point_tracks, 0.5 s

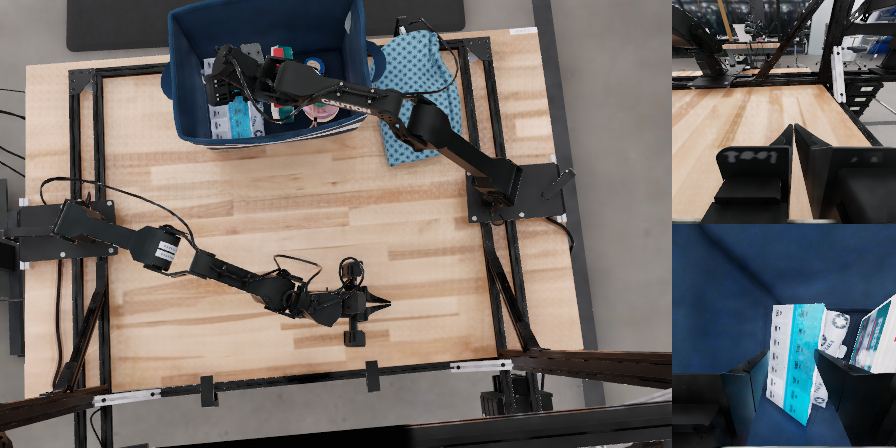R -211 -295 1389, -52 -22 82, 85 -24 47, 52. L 104 170 1408, 93 3 35, 3 99 -17, 0. Camera 1479, 0 -18 -98
0: (260.1, 87.1, 1.290)
1: (219.9, 86.4, 1.372)
2: (251.2, 81.8, 1.406)
10: (332.3, 304.3, 1.366)
11: (385.1, 308.5, 1.406)
12: (384.7, 299.1, 1.410)

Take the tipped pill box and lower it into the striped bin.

0: (265.9, 84.9, 1.283)
1: (225.3, 84.3, 1.365)
2: (256.6, 79.8, 1.399)
10: (332.3, 304.4, 1.366)
11: (385.0, 308.6, 1.407)
12: (384.7, 299.2, 1.410)
